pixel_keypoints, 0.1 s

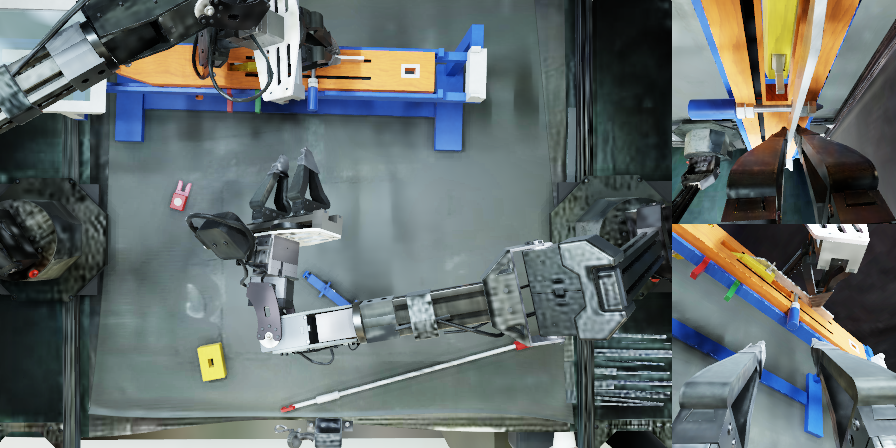R -54 -81 624, 5 -97 23, 76 -11 -64, 34. L -5 -217 639, 54 -2 84, -5 -100 1, 3. Camera 839, 0 -2 -100

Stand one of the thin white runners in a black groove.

R451544500444411498472400503 L444207498502240498503261498
